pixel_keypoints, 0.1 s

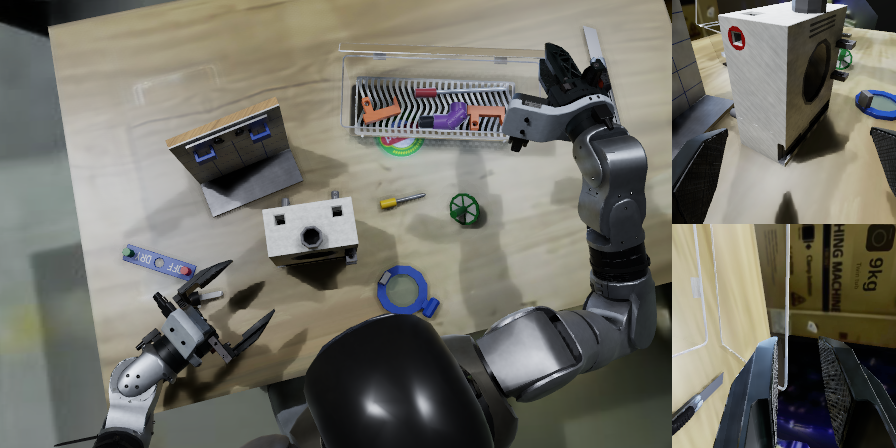R 258 -201 798, -23 -82 53, 0 -55 -84, 21. L -114 86 838, 74 -62 25, 67 73 -14, 80. Camera 931, 0 -17 -99

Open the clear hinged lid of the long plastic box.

R760325489710248500721203497 L337693500438645500386554500
